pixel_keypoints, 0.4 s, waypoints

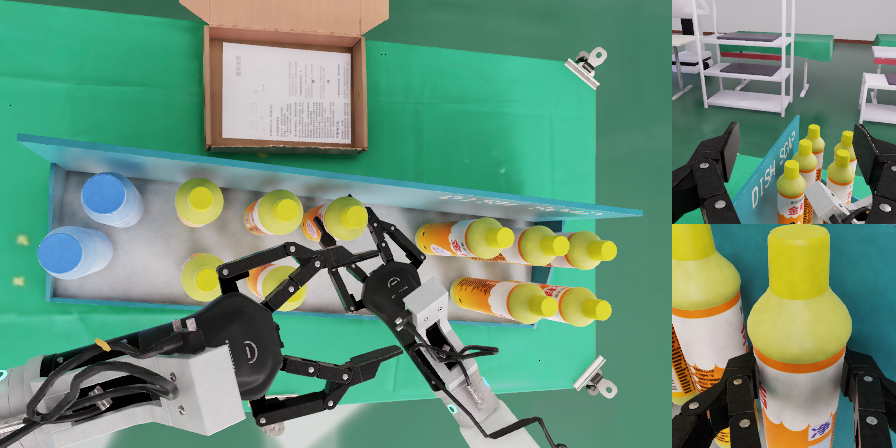R 0 -13 740, -58 -81 10, 80 -55 24, 47. L 37 63 464, 94 -24 26, 24 97 3, 75. Camera 889, 26 -3 -96

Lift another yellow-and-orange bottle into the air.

R641586290530524269557460264 L400682500560706500531528500
